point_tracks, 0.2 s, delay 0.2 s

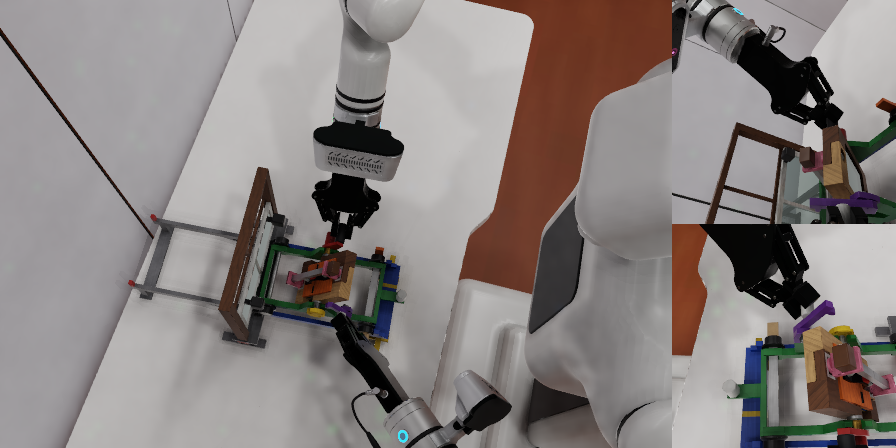R 9 6 904, -9 75 66, -98 -19 7, 13. L 10 131 845, -50 -65 57, 45 37 81, 11. Camera 949, 0 -37 -93
0: (351.6, 157.8, 0.825)
1: (353.8, 230.6, 0.902)
2: (330.6, 226.2, 0.905)
10: (394.6, 399.7, 0.776)
11: (349.2, 327.8, 0.857)
12: (338.6, 321.9, 0.832)

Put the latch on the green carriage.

0: (340.6, 155.7, 0.823)
1: (342.4, 228.8, 0.901)
2: (320.5, 224.4, 0.903)
10: (380.6, 396.7, 0.761)
11: (342.7, 327.5, 0.851)
12: (333.0, 323.5, 0.838)
